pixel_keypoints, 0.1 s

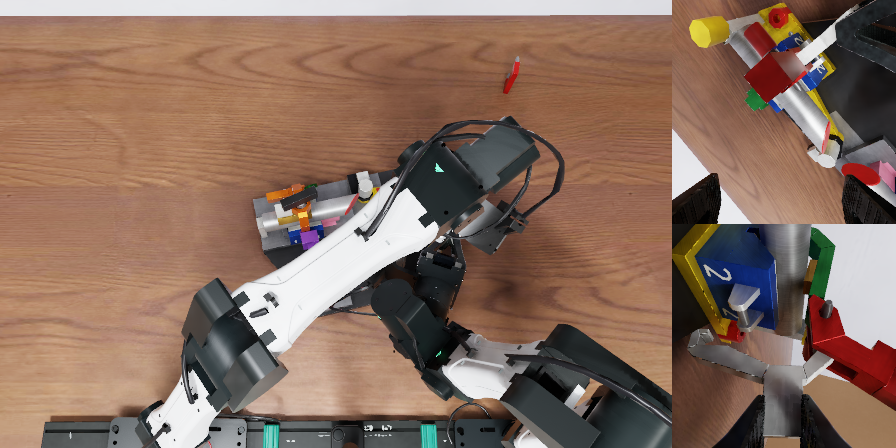R 177 25 855, 37 -77 52, -1 -56 -83, 18. L 138 -44 765, 11 -10 99, -53 83 15, 59. Camera 908, 0 -32 -95

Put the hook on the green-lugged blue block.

R592625496614531488616520505 L607459500583490501617413500
